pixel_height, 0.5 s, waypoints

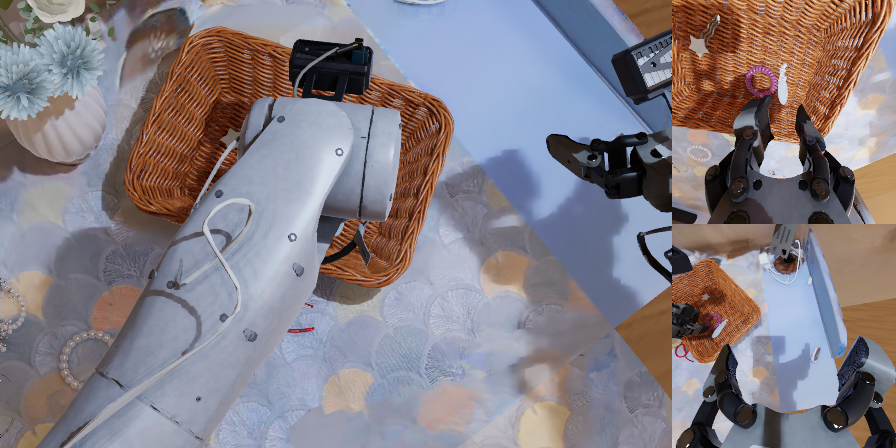R 229 706 316, -37 55 75, 90 0 44, 121. L 3 825 280, 5 97 23, 99 -2 -12, 26. Camera 916, 0 96 29, 100 0 0

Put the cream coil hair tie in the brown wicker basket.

L329194104502507499534
